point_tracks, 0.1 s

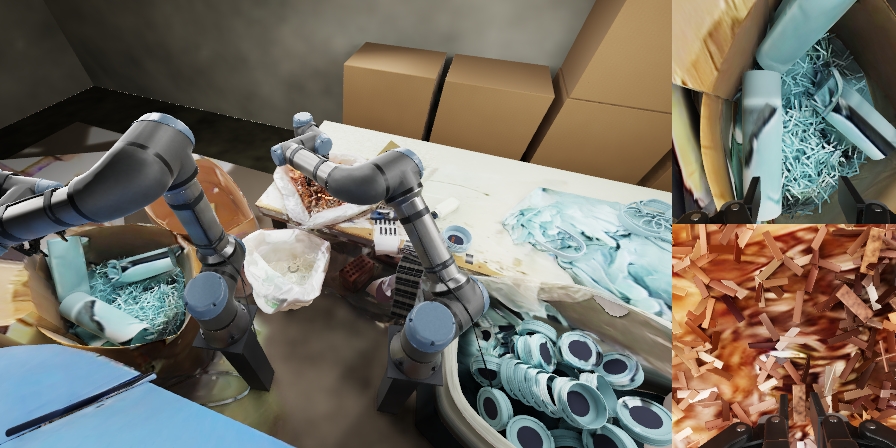R -126 -192 1372, 0 67 74, 30 71 -64, 20. L -891 72 944, -16 60 78, 40 -69 61, 62. Camera 952, 0 -67 -74
0: (306.7, 160.6, 1.283)
1: (307.6, 179.5, 1.385)
2: (309.7, 184.9, 1.359)
10: (30.0, 224.0, 0.850)
11: (66.8, 237.5, 0.969)
12: (41.5, 256.6, 0.919)

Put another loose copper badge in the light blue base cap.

0: (306.8, 160.7, 1.283)
1: (307.8, 179.8, 1.384)
2: (309.7, 184.7, 1.361)
10: (30.0, 223.9, 0.850)
11: (66.7, 237.5, 0.969)
12: (41.5, 256.5, 0.919)
